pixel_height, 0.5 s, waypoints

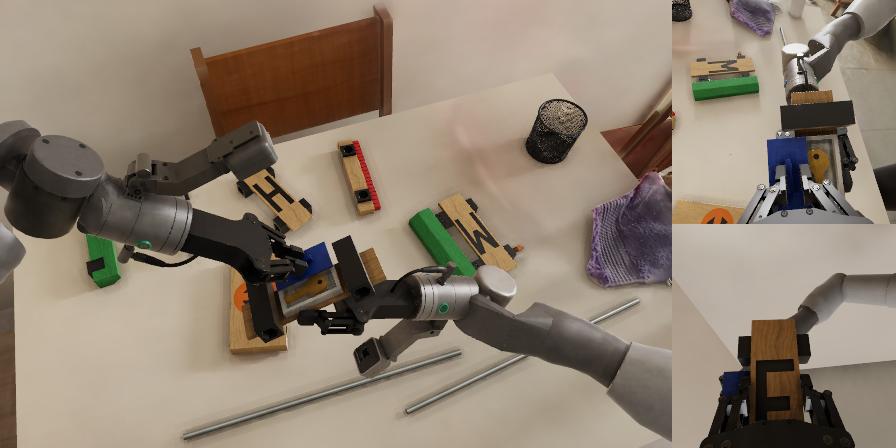R -36 553 241, -92 -37 -16, 26 -25 -93, 46. L -45 525 277, 78 62 6, 26 -24 -94, 13. Camera 811, 0 85 53, 100 0 0

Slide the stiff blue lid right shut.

R304299259500500500454 L299271290500500500500
